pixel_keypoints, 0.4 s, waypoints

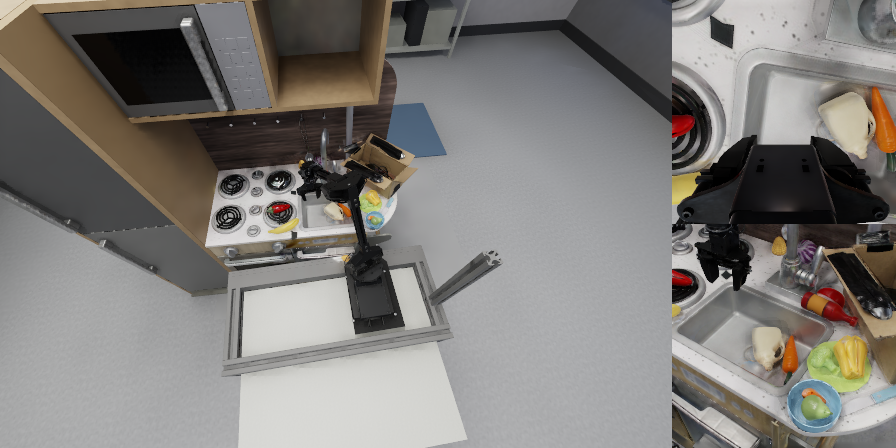R -98 -111 983, -2 50 86, 96 -23 15, 42. Camera 926, -1 -51 -86

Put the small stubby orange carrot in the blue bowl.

R472427499468460500481456498
